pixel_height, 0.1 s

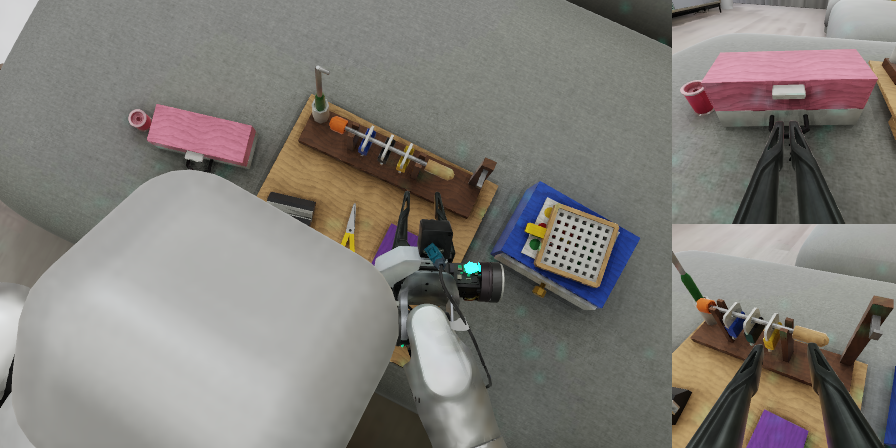R 94 887 166, 3 35 94, 100 2 -5, 29. L -178 984 209, 25 12 96, 97 -5 -25, 6. Camera 1007, 0 99 16, 100 0 0

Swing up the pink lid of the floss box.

R458241097498517501501 L188183023500500500499
